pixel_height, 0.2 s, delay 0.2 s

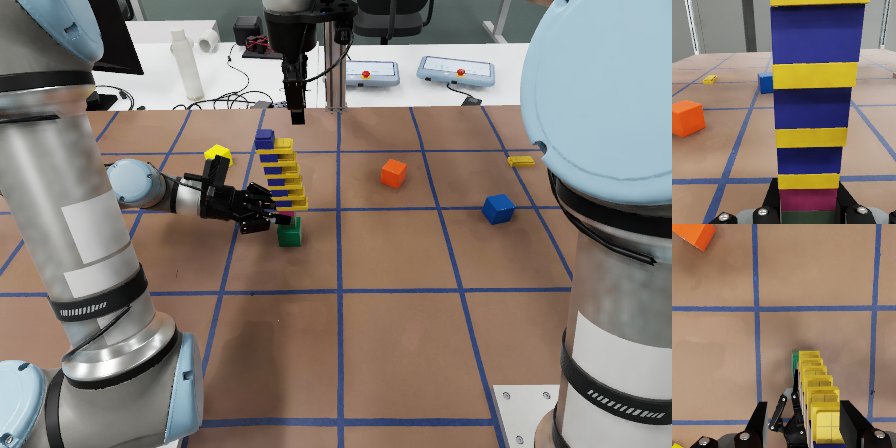R -67 361 623, 1 100 0, 2 0 -100, 50. L -109 588 597, 96 26 2, 1 1 -100, 32. Camera 668, 0 72 69, 100 1 0

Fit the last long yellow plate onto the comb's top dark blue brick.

R380114263500500500501 L287214080500500500468
